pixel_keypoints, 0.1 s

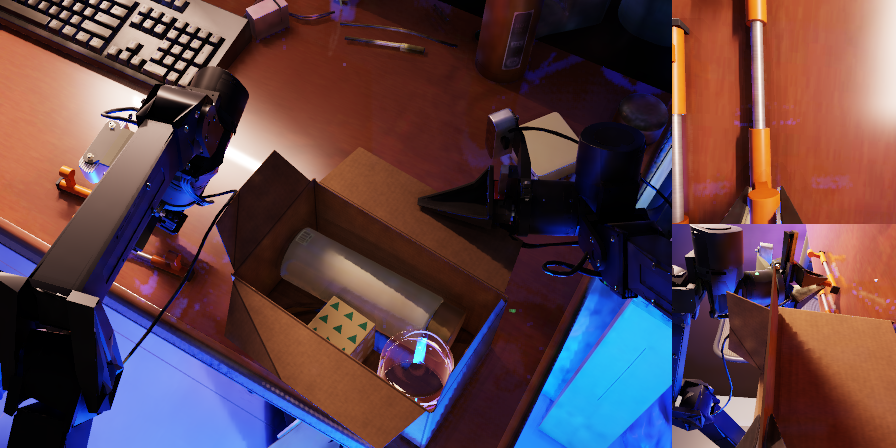R 100 -21 877, -99 -5 14, 11 38 92, 3. L -210 -17 993, -38 30 87, 40 -80 45, 13. Camera 874, -2 -52 -86

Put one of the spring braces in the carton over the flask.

R709478500594465502594476498 L346426497325469493318489499
